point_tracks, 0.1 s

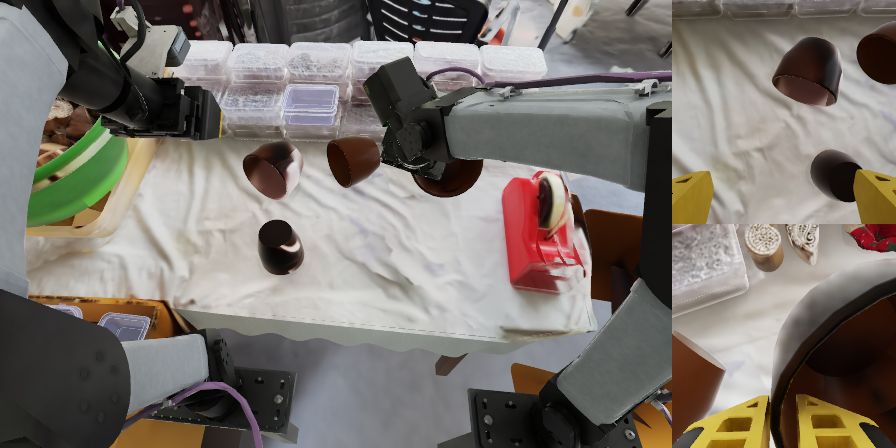R 137 -123 625, 20 -13 97, 92 36 -15, 9. L -202 -131 479, 17 3 99, 98 7 -17, 67. Camera 570, -4 -57 -82
0: (415.2, 147.7, 0.508)
1: (406.6, 150.6, 0.627)
2: (422.4, 156.0, 0.623)
10: (114.7, 89.5, 0.361)
11: (214.5, 126.4, 0.472)
12: (155.4, 125.1, 0.487)

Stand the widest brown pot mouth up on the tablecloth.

0: (412.7, 147.3, 0.493)
1: (407.2, 165.1, 0.612)
2: (418.5, 168.8, 0.608)
10: (122.1, 109.6, 0.394)
11: (217.6, 123.4, 0.497)
12: (170.8, 116.9, 0.517)
